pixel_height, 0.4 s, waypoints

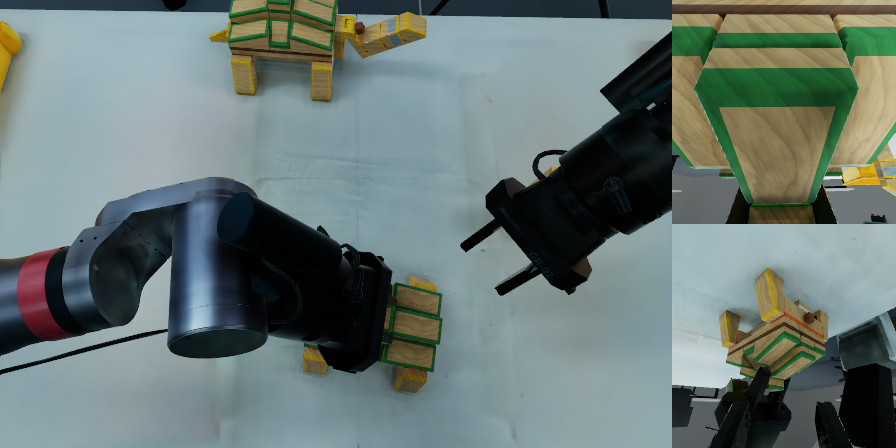R 171 441 90, -55 75 -38, 56 0 -83, 47. L 58 496 34, 59 80 -11, 19 0 98, 31. Camera 623, 1 96 29, 100 -1 0

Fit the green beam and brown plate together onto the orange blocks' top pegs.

R502252186495520486501 L387318131501500498469
